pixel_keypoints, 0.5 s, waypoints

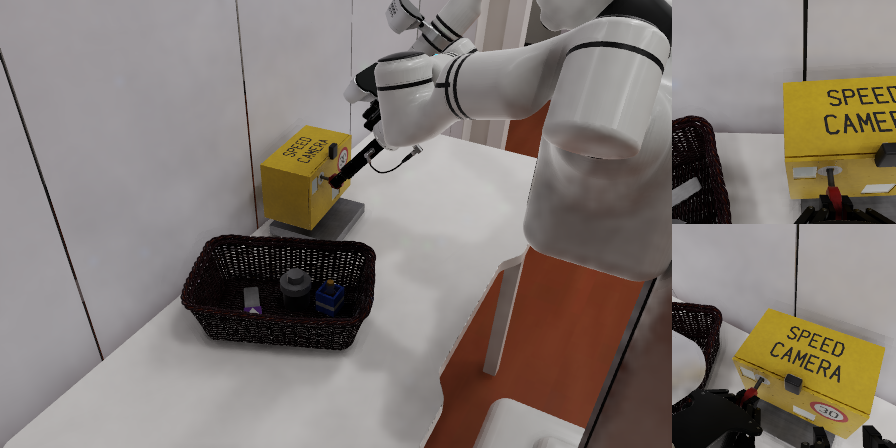R 67 -203 1144, -60 66 46, -2 -59 81, 35. L 5 -82 1106, -58 47 67, 48 -47 74, 10. Camera 731, 0 -81 -58

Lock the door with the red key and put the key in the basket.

R575270500536353498534332502 L541385495506432498501440505
